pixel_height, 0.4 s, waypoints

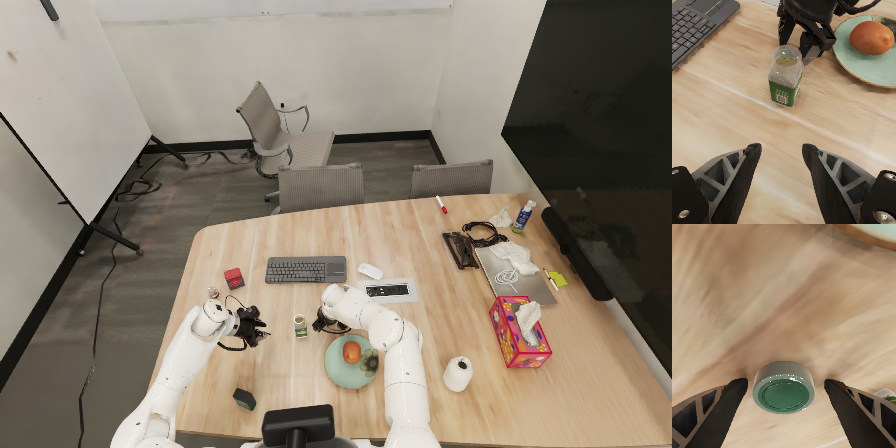R -86 1233 691, -26 94 22, -63 1 -77, 63. L -275 1114 588, 51 82 27, 48 0 -88, 35. Camera 1248, -2 71 70, 100 3 0

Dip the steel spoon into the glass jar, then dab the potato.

R321321015500500501501 L265331133500500500499
